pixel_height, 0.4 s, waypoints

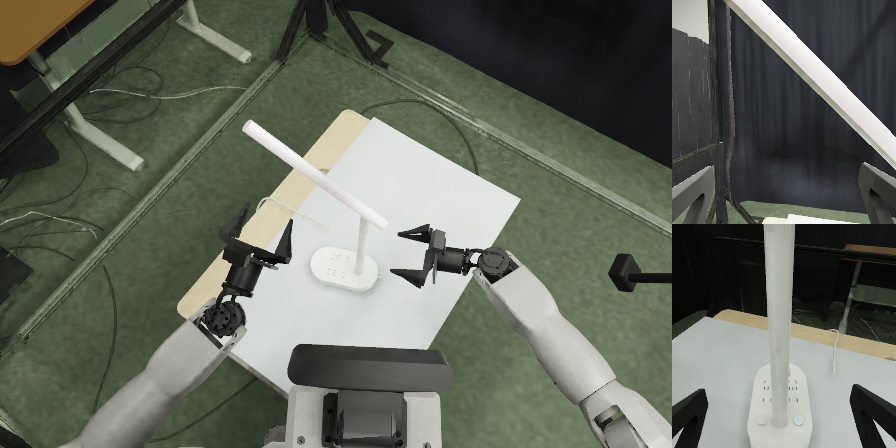R 153 1171 482, -96 17 22, 22 0 98, 89. L -124 948 465, 37 -34 87, 92 1 -39, 89. Camera 1374, 1 90 43, 100 -1 0

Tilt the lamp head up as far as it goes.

R404252211501500501501 L266221414497499501501
